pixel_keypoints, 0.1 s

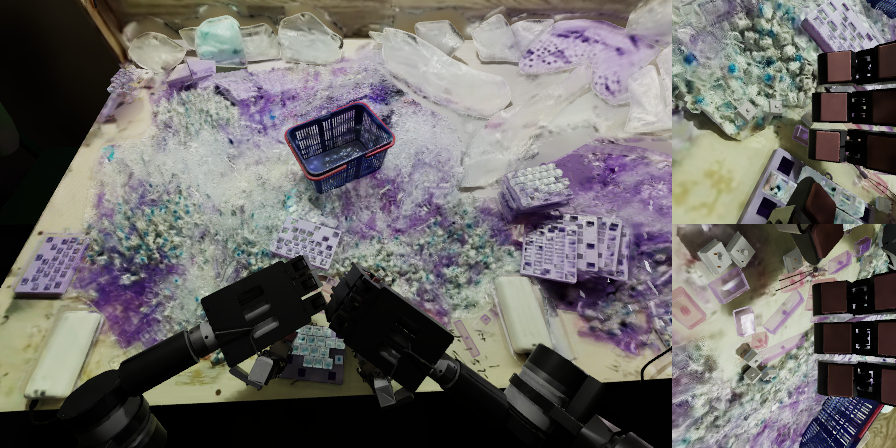R 28 177 564, -86 29 41, -15 -93 33, 29, tips -21 93 160, -39 120 150, -39 142 126, -37 160 100. L -76 184 560, 72 58 38, -26 73 -63, 31, tips -20 -100 156, -40 -127 147, -41 -149 123, -38 -167 97. Camera 619, 2 -53 -85

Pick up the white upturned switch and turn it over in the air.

R571621498515654499510619496t500500500i499500500m500500500r500500500 L409596498456659504464626497t500500500m501500500r500501500
